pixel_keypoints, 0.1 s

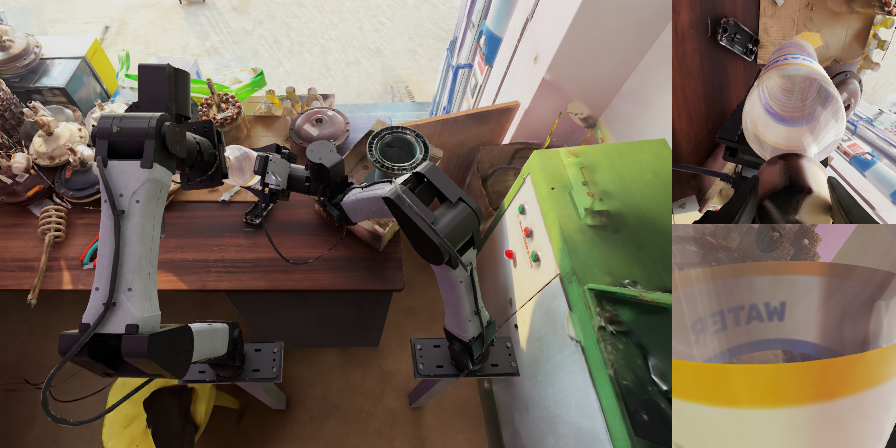R -183 -116 850, -96 -21 20, 20 -98 -7, 76. L -203 -110 698, 12 -5 99, -13 -99 -3, 32. Camera 852, -2 -51 -86

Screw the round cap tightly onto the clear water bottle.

R467435500413438498417400502 L354396510385401509387418507
